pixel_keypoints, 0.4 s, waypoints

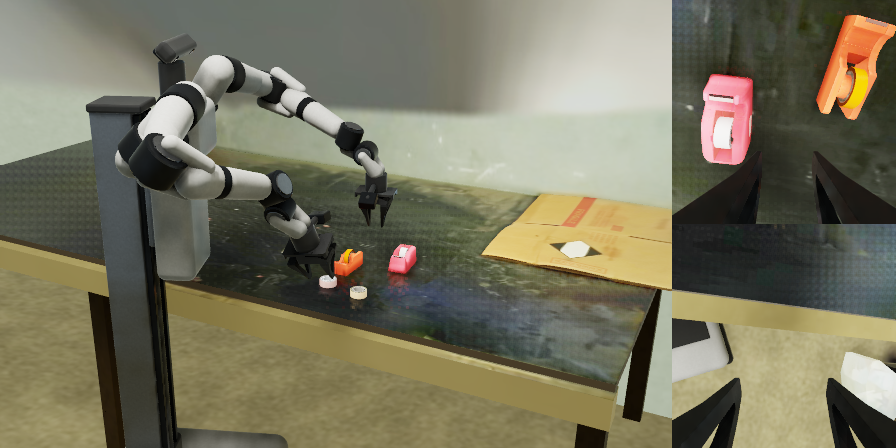R -35 110 1718, 30 75 60, 91 -4 -40, 53. L 106 -5 2054, 1 93 36, -96 -10 27, 33. Camera 830, 0 -94 -34

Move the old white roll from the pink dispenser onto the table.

R469525515484565524511565514 L570445517561506517576510516
